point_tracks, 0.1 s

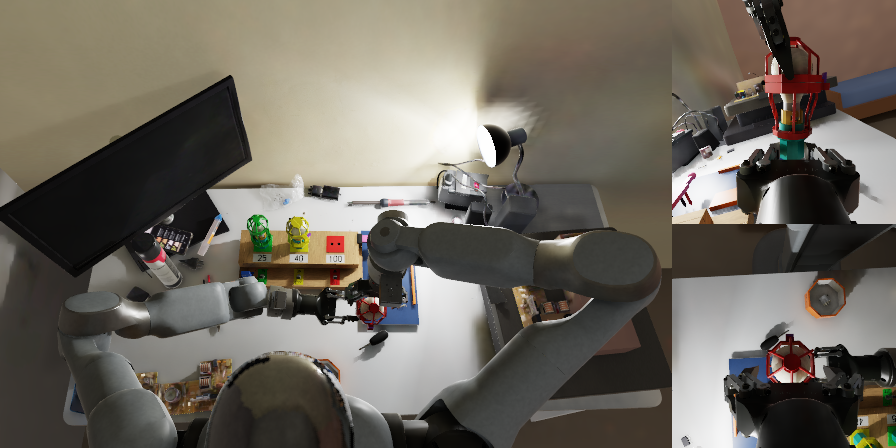R 82 192 1139, -9 53 84, -100 -8 -6, 93. L 75 215 1231, 98 12 16, -9 97 -21, 34. Camera 1305, 2 -44 -90
0: (380.3, 284.8, 1.038)
1: (395.6, 308.7, 1.142)
2: (347.2, 305.4, 1.135)
10: (318.8, 305.6, 1.212)
11: (365.3, 321.1, 1.225)
12: (366.9, 299.3, 1.237)

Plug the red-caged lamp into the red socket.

0: (380.1, 286.0, 1.043)
1: (395.7, 309.7, 1.147)
2: (346.9, 306.3, 1.140)
10: (318.8, 305.5, 1.212)
11: (365.8, 314.2, 1.229)
12: (366.4, 306.1, 1.233)
